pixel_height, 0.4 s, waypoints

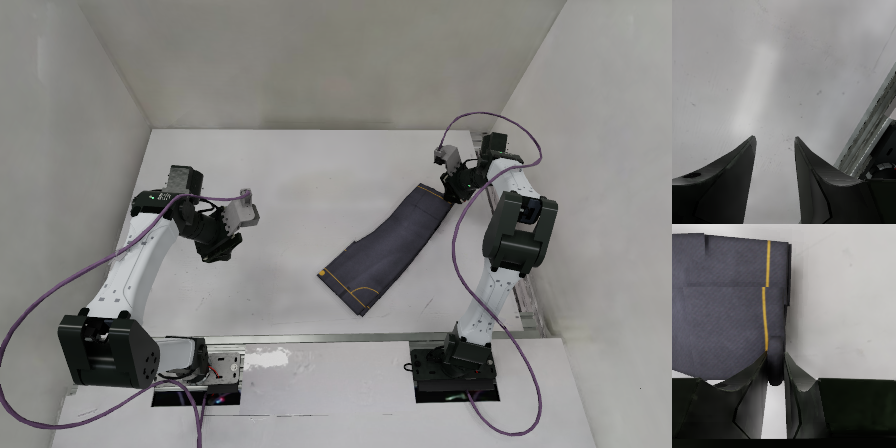R 355 885 604, -43 82 38, 62 -3 78, 12. L -235 781 370, 45 87 18, 39 -1 -92, 32. Camera 955, 3 87 49, 100 -3 0

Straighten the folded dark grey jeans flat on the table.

R437196197518506481497 L227249174500500500501
